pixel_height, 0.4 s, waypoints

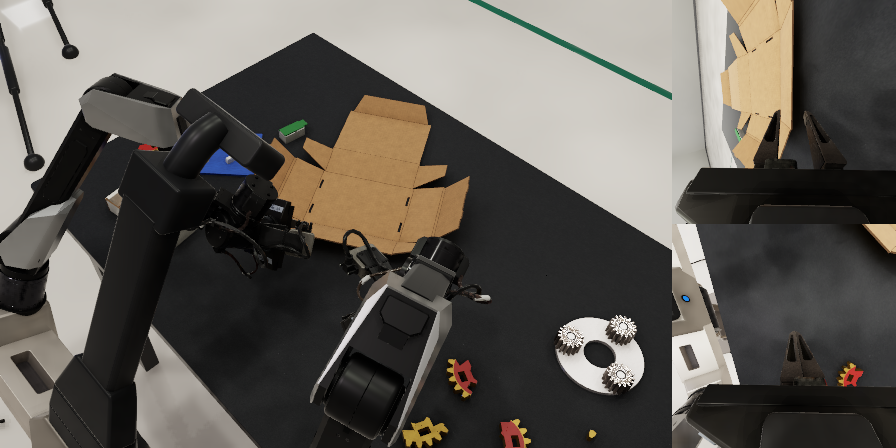R 38 838 519, -37 84 39, 85 14 50, 0. L -57 902 742, 65 62 43, -22 70 -69, 29. Camera 964, 0 76 65, 100 0 0

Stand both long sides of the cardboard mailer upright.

R361325126 L312239061503498500499
